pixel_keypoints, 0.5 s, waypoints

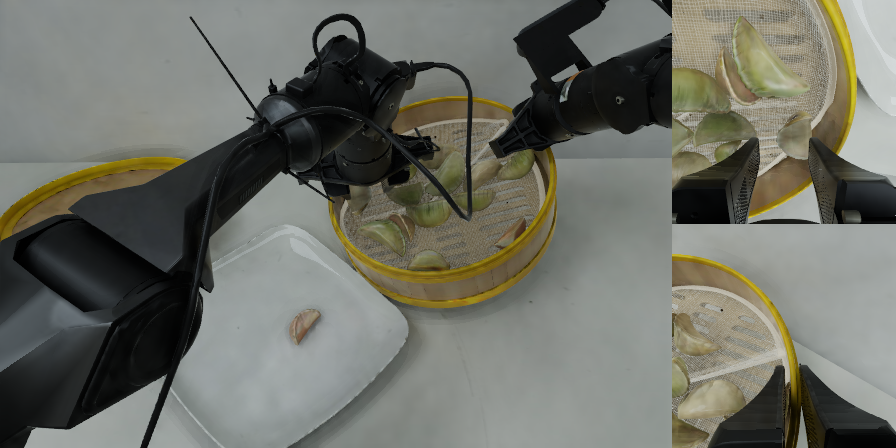R 219 -117 648, -9 -4 100, 85 -52 5, 9. L 35 -47 659, 7 30 95, -98 19 2, 38. Camera 531, -2 -70 -72

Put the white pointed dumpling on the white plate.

R741322500681355500695342500 L524396537501466530551451531
